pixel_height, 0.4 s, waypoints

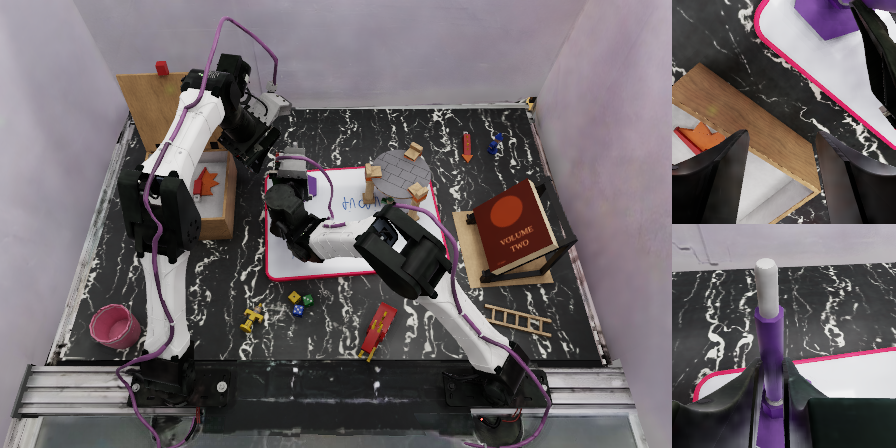R -84 822 639, 8 0 100, 100 0 -8, 14. L -186 786 626, 24 94 23, 71 -1 -71, 53. Camera 930, 1 86 51, 100 -1 0

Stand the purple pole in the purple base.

R297168104501500499486 L250161144501500501501
